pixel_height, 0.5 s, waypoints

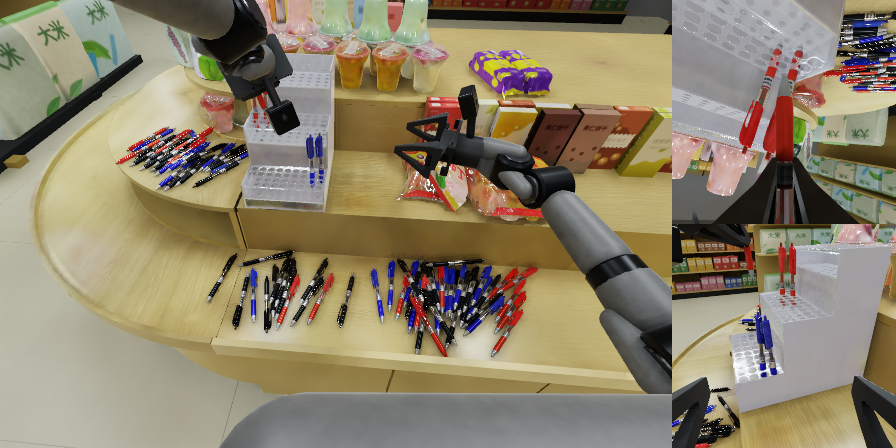R 136 339 558, -92 0 38, 38 1 92, 89. L -146 255 601, -25 63 73, -85 22 -48, 9. Base. Camera 663, 0 72 70, 100 0 0

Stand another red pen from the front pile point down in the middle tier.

R407138325 L253071411502523525491
